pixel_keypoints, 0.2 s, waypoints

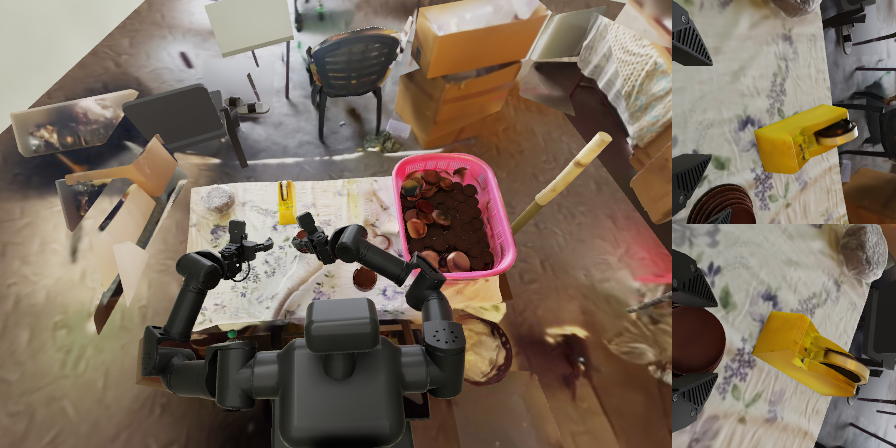R -124 42 1446, -39 -12 91, 82 -51 28, 63. L -287 54 1394, 13 -23 97, 98 16 -10, 82. Camera 1350, 0 -48 -88

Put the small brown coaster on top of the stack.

R479524501464520505473512497 L411536500437525500409518500
